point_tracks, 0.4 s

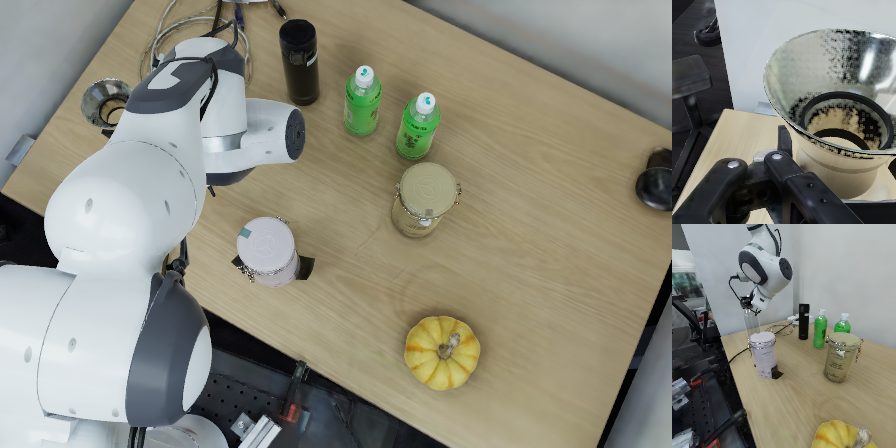R -348 -171 1072, -86 -15 48, 29 -93 23, 58. Camera 1230, 0 -24 -97
0: (173.3, 122.5, 1.014)
1: (107.8, 138.4, 1.063)
2: (125.6, 94.7, 1.081)

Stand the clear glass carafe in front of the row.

0: (171.1, 123.0, 1.001)
1: (108.9, 127.8, 1.054)
2: (117.7, 106.3, 1.062)
